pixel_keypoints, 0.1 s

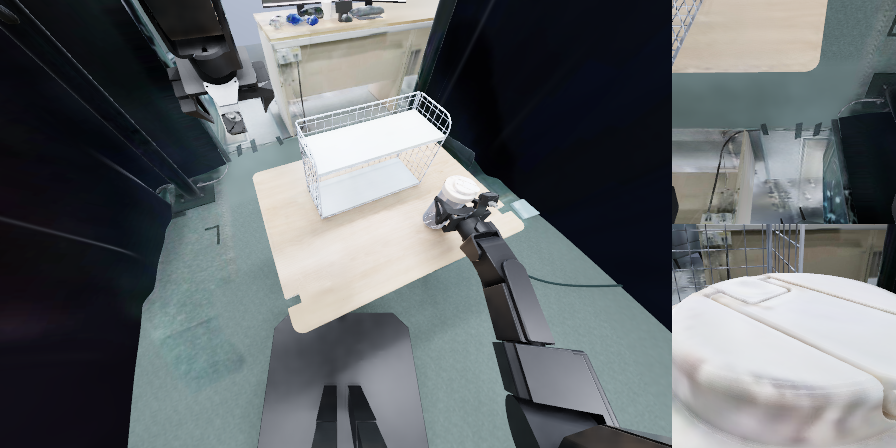R 325 -74 541, -17 -80 58, 98 -16 8, 68. L -194 -222 370, -16 12 98, -93 32 -19, 99. Base. Camera 544, 0 -50 -86

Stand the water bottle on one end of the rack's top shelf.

R635513504599465505622460503 L371238500373342501432323498 B500500500
